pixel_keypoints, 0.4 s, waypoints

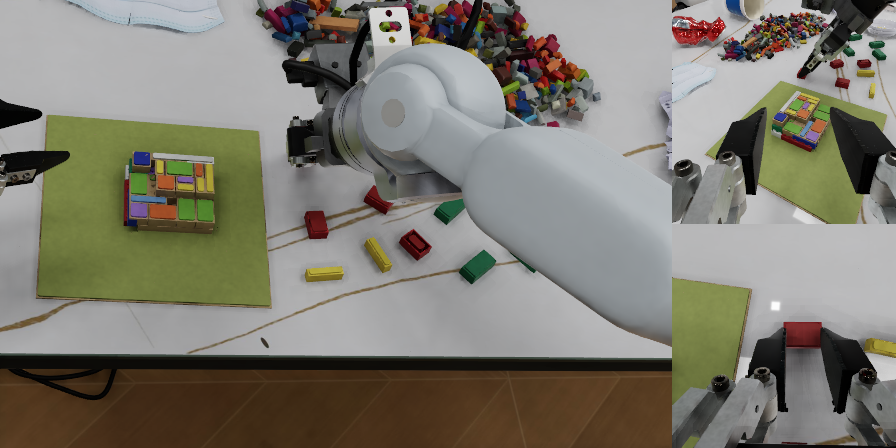R -28 -65 1113, -32 4 95, 95 -6 32, 23. L -219 -65 907, 69 -16 71, 56 74 -38, 44. Camera 854, 23 -58 -78

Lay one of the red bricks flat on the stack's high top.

R514356489453381492488379489 L100399500226413501189328499
